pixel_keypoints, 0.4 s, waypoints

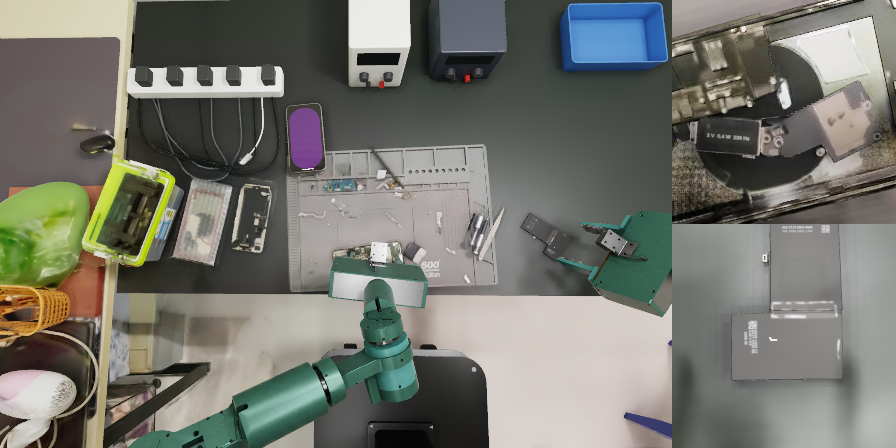R 442 39 731, -36 -15 92, 57 -81 9, 71. L 75 73 778, 7 -17 98, 99 11 -5, 80. Camera 814, -3 -13 -99

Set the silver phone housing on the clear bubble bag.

R810557504727567503753502505 L521587498545559499496559498
